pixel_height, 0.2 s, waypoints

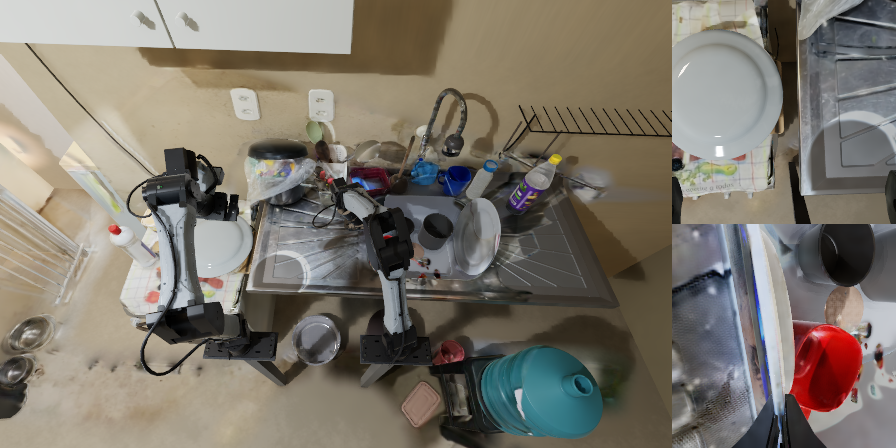R 132 935 587, 46 87 17, 89 -45 -13, 4. L -301 677 471, 2 89 45, 100 0 -4, 98. Camera 1098, 2 84 54, 100 -2 0

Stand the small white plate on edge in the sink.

R368227162500500500496 L217210421500500500501
